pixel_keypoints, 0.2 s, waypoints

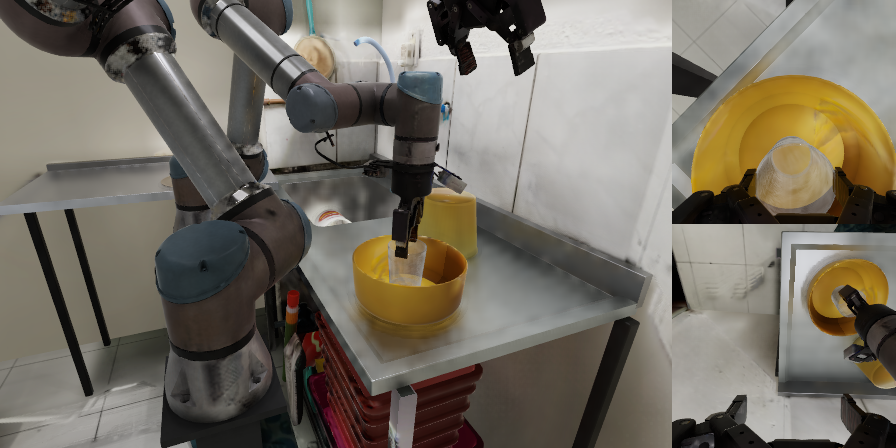R 200 -191 475, 47 73 49, -37 -34 86, 88. L 140 46 746, 0 93 38, 41 -35 84, 75. Camera 442, 0 -92 -38

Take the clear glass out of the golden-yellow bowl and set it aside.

L577428483575510463568526508
